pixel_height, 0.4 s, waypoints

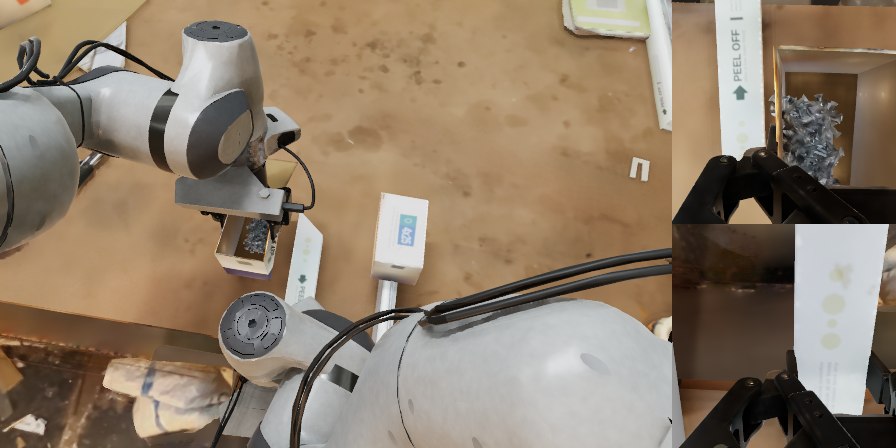R -80 810 111, 1 100 -1, -99 1 11, 51. L -142 700 323, -3 97 -26, -99 1 15, 77. Camera 851, 0 90 43, 100 0 0

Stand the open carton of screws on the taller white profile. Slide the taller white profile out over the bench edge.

R274382022501505500459 L291242111503497500460
